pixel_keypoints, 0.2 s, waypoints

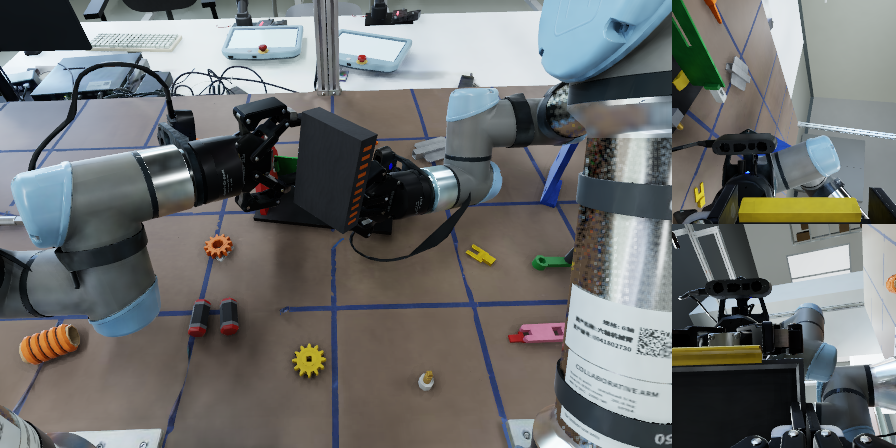R -13 -21 548, -88 18 -44, -13 79 60, 4. L -41 -106 539, 77 -30 56, 15 -77 -62, 87. Camera 612, -2 -65 -76

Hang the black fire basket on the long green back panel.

R558459500492470502490486497 L369413465456355500450422453
